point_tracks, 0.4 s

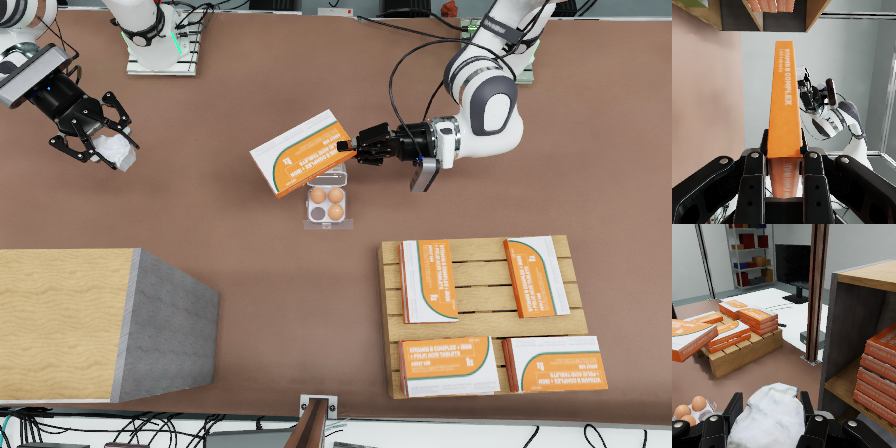R -390 -127 738, 71 68 16, -65 73 -23, 52. L 13 -149 807, -99 11 -5, 1 -30 -95, 26. Camera 1040, 0 -32 -95
0: (69.2, 106.8, 0.719)
1: (137.7, 141.4, 0.746)
2: (107.6, 168.4, 0.730)
10: (401.7, 143.5, 0.813)
11: (343.1, 143.9, 0.785)
12: (342.4, 154.8, 0.829)

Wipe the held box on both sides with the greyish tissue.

0: (106.6, 77.8, 0.708)
1: (172.4, 112.5, 0.733)
2: (161.6, 125.6, 0.724)
10: (331.2, 153.8, 0.786)
11: (270.7, 139.7, 0.783)
12: (272.2, 144.8, 0.802)
